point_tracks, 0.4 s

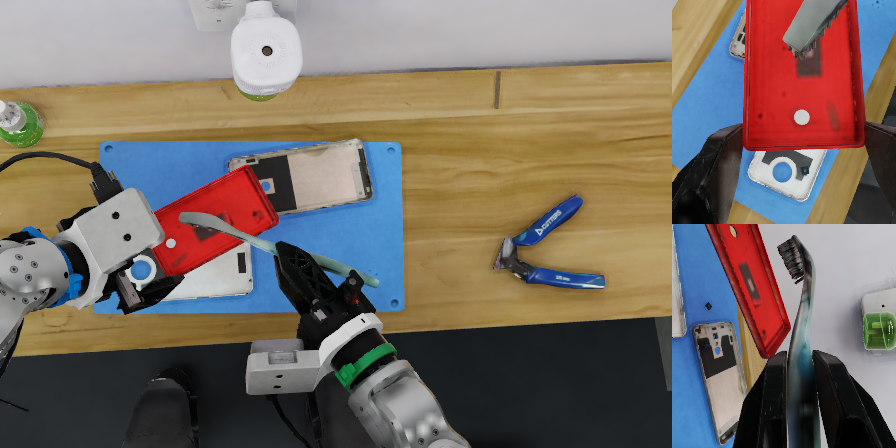R -46 30 710, -59 -71 39, 14 -57 -81, 15. L -167 22 744, 51 -15 85, 50 85 -15, 65. Camera 864, 6 -17 -98
0: (366.0, 362.7, 0.663)
1: (282.5, 268.2, 0.724)
2: (286.1, 247.3, 0.696)
10: (52.2, 274.1, 0.643)
11: (178.1, 287.5, 0.738)
12: (135.9, 209.2, 0.751)

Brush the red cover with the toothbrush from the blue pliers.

0: (362.4, 368.6, 0.661)
1: (277.4, 270.6, 0.715)
2: (279.7, 258.5, 0.699)
10: (48.5, 271.1, 0.641)
11: (163.7, 263.7, 0.740)
12: (141.7, 223.5, 0.746)
